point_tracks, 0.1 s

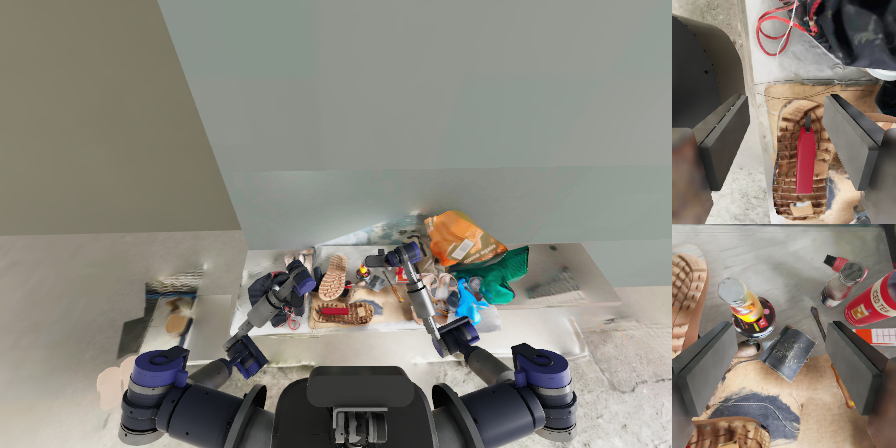R 193 178 1342, -3 18 98, 100 -2 3, 54. L -142 345 1238, -1 64 76, 1 -76 64, 44. Camera 1339, 1 -65 -76
0: (383.2, 261.7, 1.224)
1: (370.2, 263.4, 1.341)
2: (386.5, 263.1, 1.343)
10: (299.6, 293.0, 1.147)
11: (302.7, 299.3, 1.259)
12: (301.5, 313.7, 1.218)

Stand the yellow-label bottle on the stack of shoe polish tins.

0: (386.4, 262.3, 1.217)
1: (373.1, 264.0, 1.334)
2: (389.2, 263.7, 1.336)
10: (299.5, 293.0, 1.147)
11: (302.7, 299.5, 1.259)
12: (301.4, 313.4, 1.219)
